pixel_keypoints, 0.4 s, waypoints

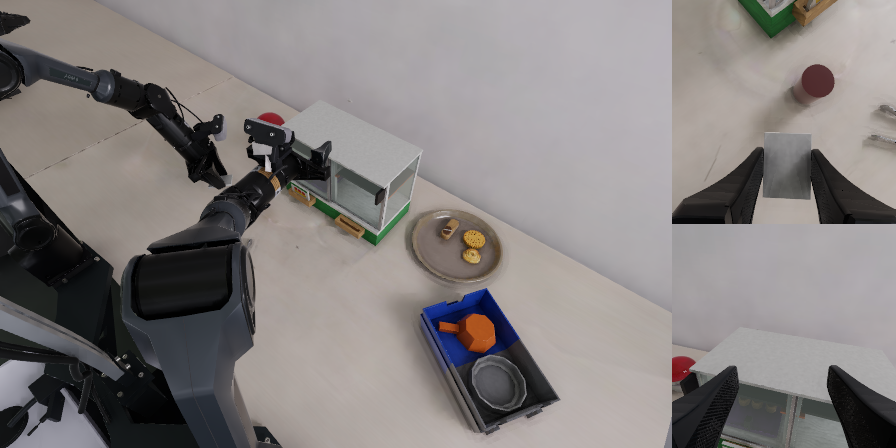R -53 -153 700, 46 -61 64, 89 31 -34, 74. L -276 -111 882, 44 61 66, 13 68 -72, 39. Camera 698, 0 -63 -78

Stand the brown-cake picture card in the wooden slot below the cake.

R436432299429339288487328267 L346355365397421354392413363
